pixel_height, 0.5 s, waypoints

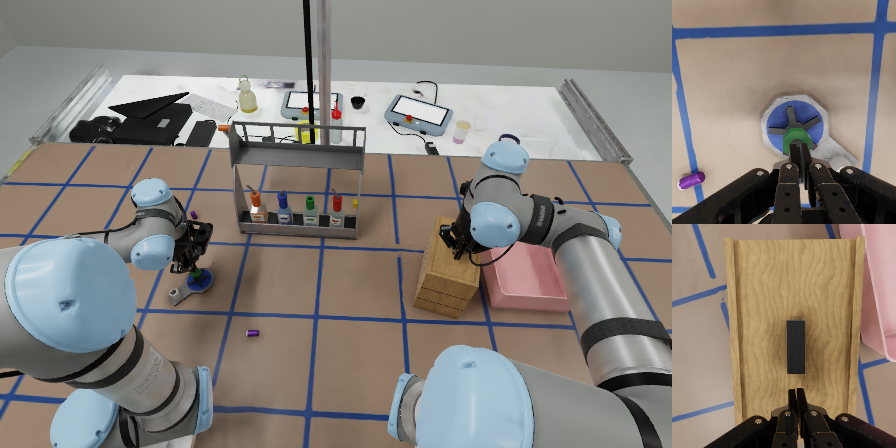R 314 732 497, 0 100 0, 95 0 -31, 4. L -398 869 538, -1 100 0, -6 0 -100, 7. Camera 949, 1 78 63, 100 -1 0

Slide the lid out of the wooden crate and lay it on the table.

R457253197499500500501 L193269073500500500493
